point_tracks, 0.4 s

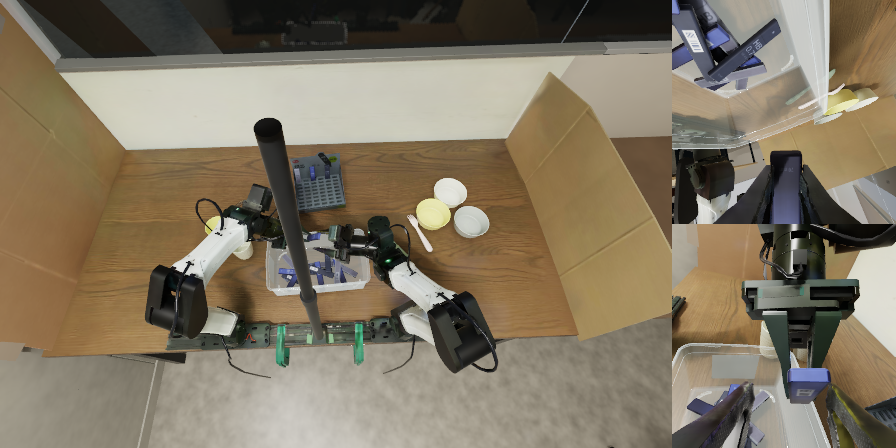R -48 46 887, -97 -10 24, 15 -96 22, 45. L -88 40 933, 76 25 60, 17 -97 19, 17. Camera 1007, 0 -48 -88
0: (361.0, 245.3, 0.858)
1: (317.3, 251.7, 0.880)
2: (321.0, 229.3, 0.894)
10: (270.9, 227.4, 0.861)
11: (307.7, 231.2, 0.937)
12: (305.3, 243.5, 0.930)

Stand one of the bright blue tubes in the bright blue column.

0: (360.5, 241.8, 0.849)
1: (316.5, 246.1, 0.870)
2: (319.8, 226.9, 0.881)
10: (270.9, 227.4, 0.861)
11: (307.5, 231.9, 0.936)
12: (305.4, 242.7, 0.930)
